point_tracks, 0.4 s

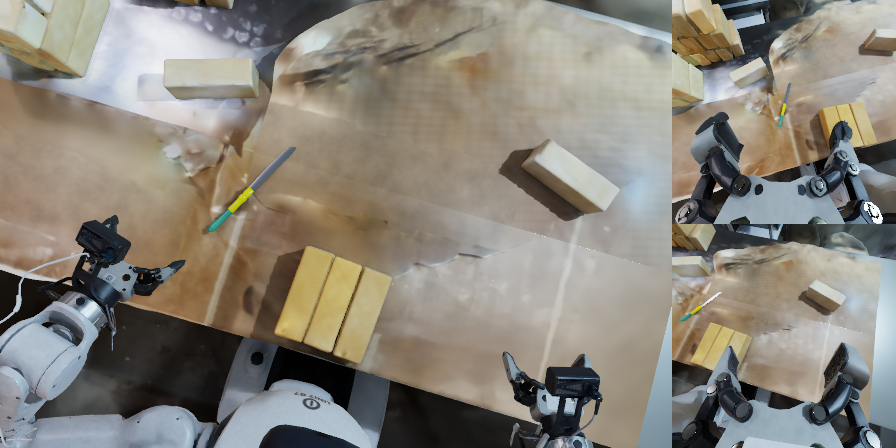R 354 221 841, 2 -78 62, 100 3 0, 120. L -318 28 841, 41 -66 63, 86 51 -3, 120. Camera 1331, 0 -7 -100
0: (559.7, 424.2, 0.766)
1: (500.8, 350.7, 0.840)
2: (581.9, 353.3, 0.841)
10: (102.4, 292.2, 0.765)
11: (186.4, 260.7, 0.839)
12: (117.2, 219.4, 0.843)

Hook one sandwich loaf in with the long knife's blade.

10: (110.6, 286.9, 0.798)
11: (189.9, 257.8, 0.872)
12: (127.0, 218.7, 0.877)
